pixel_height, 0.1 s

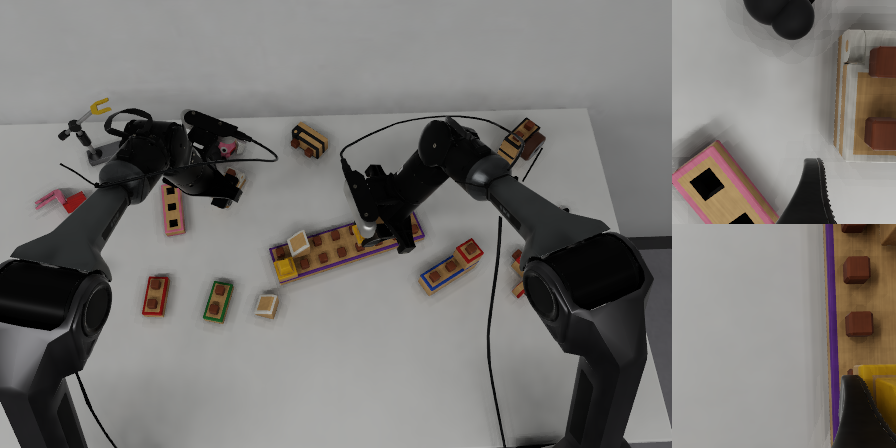R 50 783 359, -45 88 -15, -32 -1 95, 31. L -200 792 439, 11 97 23, 90 0 -43, 59. Camera 853, 0 90 43, 100 -1 0

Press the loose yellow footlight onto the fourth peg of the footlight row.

R361239059498497503488 L215187060502501499499
